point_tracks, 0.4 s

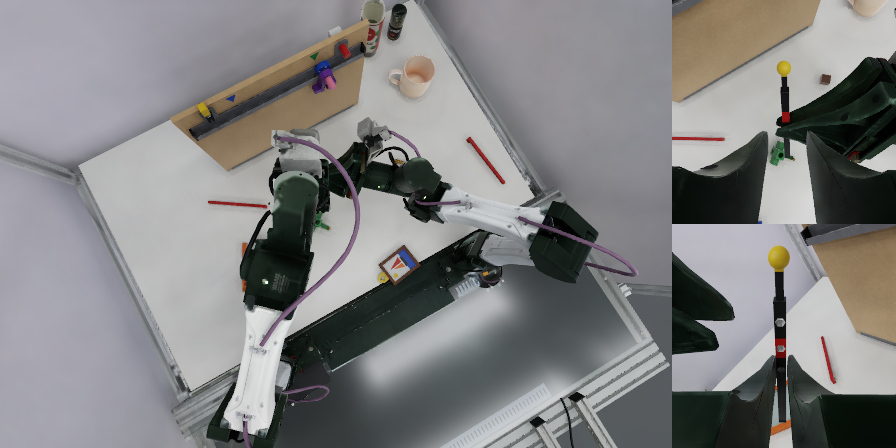R -40 -99 703, -97 -20 -13, 8 -76 64, 8. L -47 -92 638, 9 -76 64, 100 6 -7, 32. Camera 958, 1 -12 -99
0: (372.1, 188.5, 0.718)
1: (315.8, 180.5, 0.694)
2: (317.3, 171.5, 0.712)
10: (300.8, 223.5, 0.560)
11: (324.5, 175.6, 0.636)
12: (297.0, 174.3, 0.639)

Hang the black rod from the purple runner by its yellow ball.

0: (372.1, 188.5, 0.718)
1: (316.0, 179.2, 0.697)
2: (317.1, 172.8, 0.709)
10: (300.4, 228.7, 0.555)
11: (323.7, 179.7, 0.631)
12: (296.1, 178.7, 0.634)
